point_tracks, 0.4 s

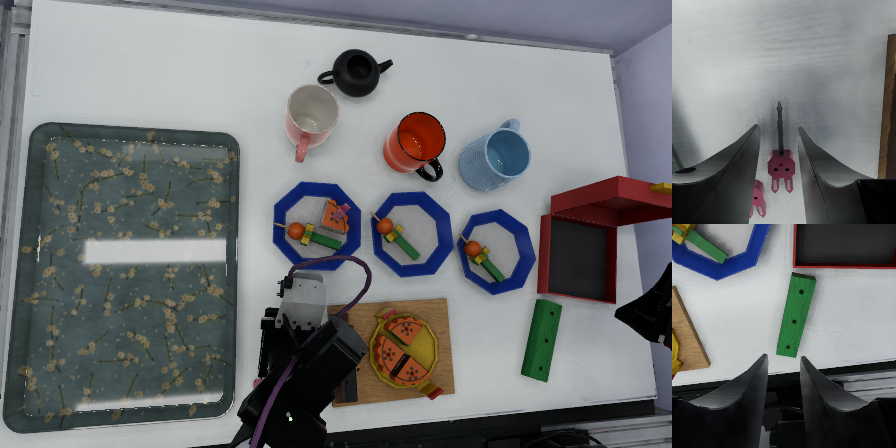R 408 124 580, -16 -19 97, 97 16 19, 23. L -83 184 664, -15 -28 95, 97 12 19, 27. Camera 708, 21 -15 -97
0: (725.3, 357.2, 0.464)
1: (620.3, 312.4, 0.576)
2: (646.5, 316.2, 0.584)
10: (286.7, 390.9, 0.550)
11: (298.3, 341.9, 0.669)
12: (268.2, 339.9, 0.659)

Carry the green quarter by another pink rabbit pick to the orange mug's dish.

0: (725.2, 357.2, 0.464)
1: (619.9, 312.3, 0.576)
2: (646.8, 316.2, 0.584)
10: (287.4, 388.9, 0.553)
11: (298.3, 340.5, 0.671)
12: (269.2, 338.6, 0.662)
